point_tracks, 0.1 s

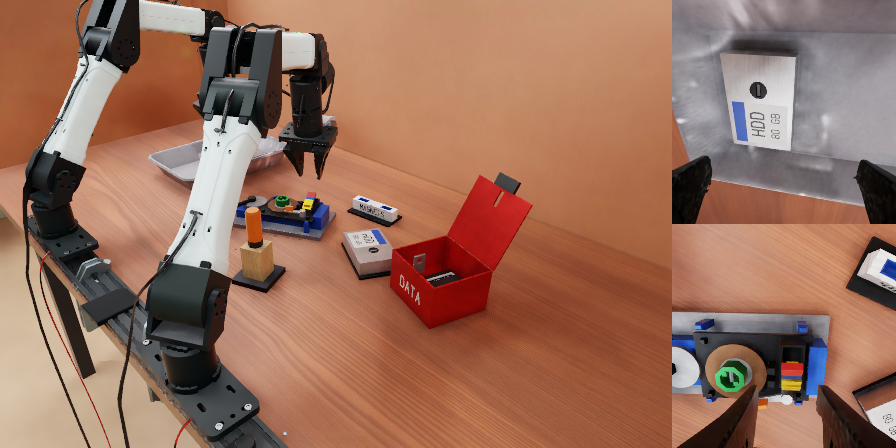R -52 -108 1003, 2 79 61, 96 16 -24, 38. L -275 -260 1257, 7 78 62, -70 48 -52, 86. Camera 521, 0 -87 -50
0: (307.1, 116.0, 0.930)
1: (297.1, 168.9, 1.009)
2: (323.9, 172.7, 0.996)
10: (217.7, 76.2, 1.182)
11: (210.7, 129.7, 1.230)
12: (244.8, 114.1, 1.285)

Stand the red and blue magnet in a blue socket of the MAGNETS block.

0: (307.9, 122.4, 0.936)
1: (299.1, 175.0, 1.015)
2: (325.0, 178.6, 1.000)
10: (217.7, 76.2, 1.182)
11: (210.5, 129.7, 1.229)
12: (244.9, 114.1, 1.285)
